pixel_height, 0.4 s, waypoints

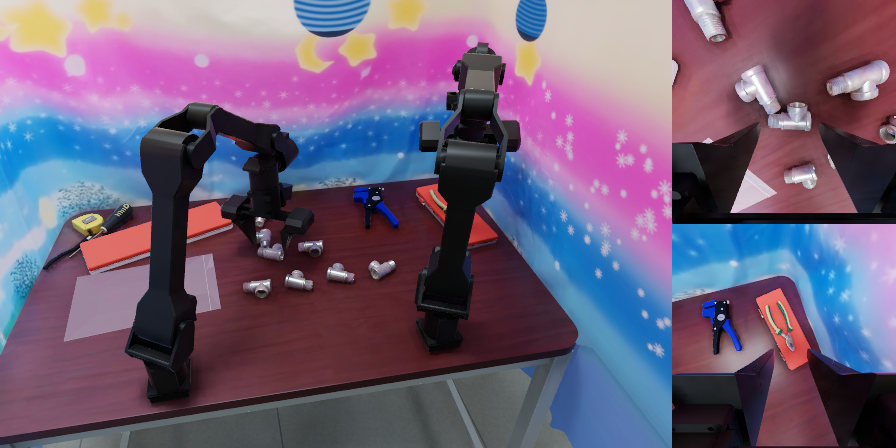R 265 474 907, 13 88 46, 99 -7 -14, 37. L -141 636 830, -1 100 -2, 94 0 -34, 68. Camera 676, 0 58 82, 100 0 0

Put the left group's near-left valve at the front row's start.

R465157202500500500501 L270252015500500500501
